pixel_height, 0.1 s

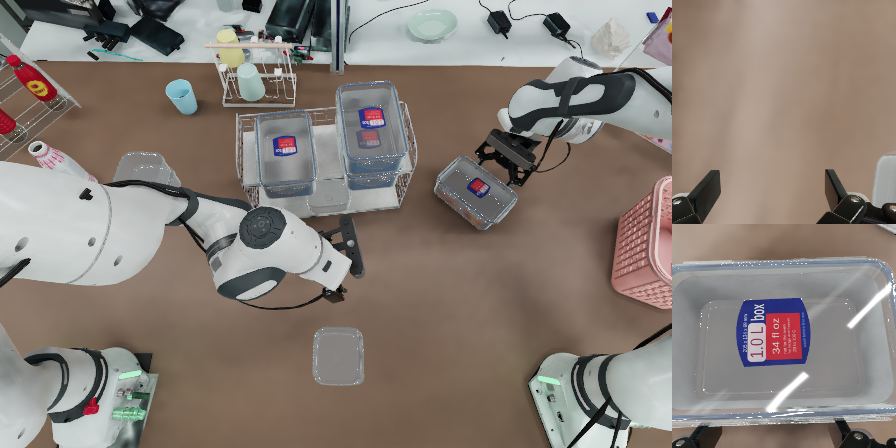R 429 872 520, -25 94 -24, -70 0 71, 88. L 7 812 234, 34 94 7, 20 0 -98, 88. Camera 909, 0 91 40, 100 0 0

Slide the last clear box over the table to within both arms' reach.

R479189037500490500499 L339273098500500500499
